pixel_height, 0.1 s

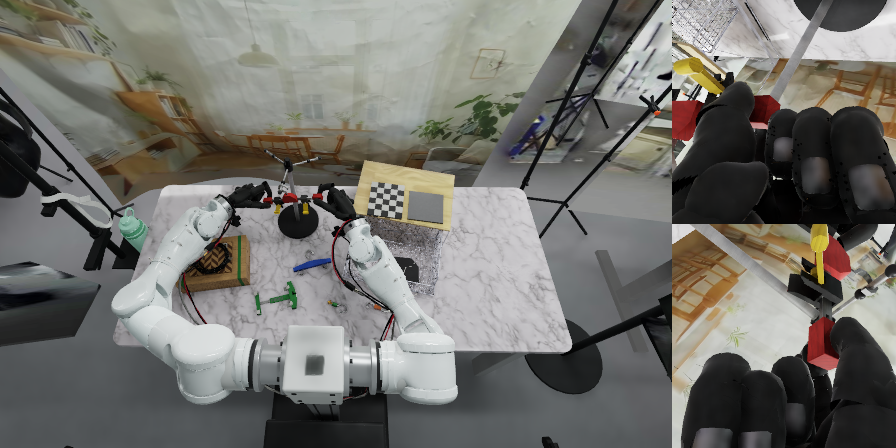R -69 969 702, -95 -24 21, -21 -1 -98, 14, tips 6 -130 191, 20 -144 183, 11 -119 113, 15 -111 103, 21 -115 97. L -239 1033 729, 85 53 -5, 6 0 100, 14, tips -21 144 197, -16 155 197, -11 118 119, -7 115 105, 2 117 92. Camera 1289, -1 85 52, 100 1 0

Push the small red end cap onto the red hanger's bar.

R316198316499498499486t500500500i500500500l499500499 L271202256500502500488i500500500
